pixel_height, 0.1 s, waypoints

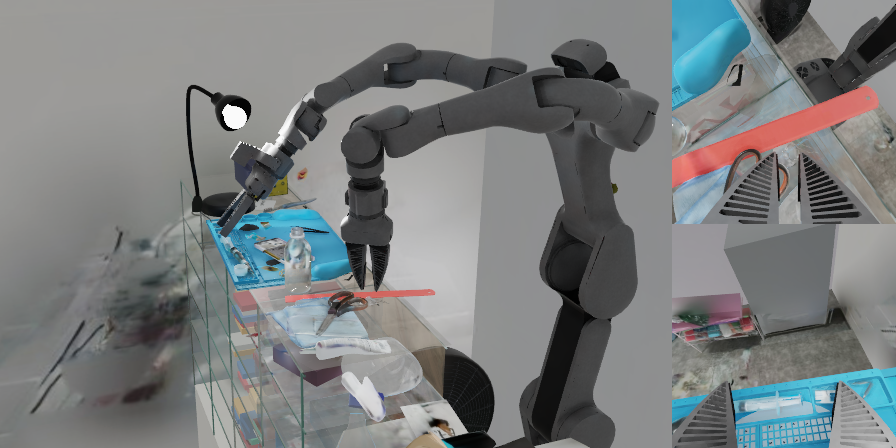R -279 732 1940, -61 75 -24, -19 16 97, 111. L 70 725 1591, 5 98 20, 97 0 -26, 22. Camera 768, 0 35 94, 100 0 0

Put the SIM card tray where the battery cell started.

R224226036499500500501 L369282046501499500501
